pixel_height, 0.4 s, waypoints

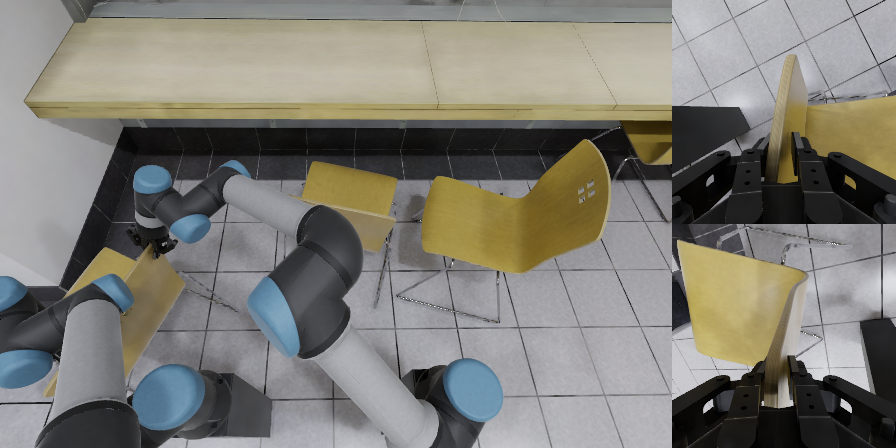R -498 907 448, -34 92 -18, 93 30 -22, 13. L -605 891 156, -7 98 -21, -90 3 44, 15. Camera 988, 1 86 52, 100 -2 0

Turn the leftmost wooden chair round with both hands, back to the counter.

R143252088501484501490 L077369097500484501488
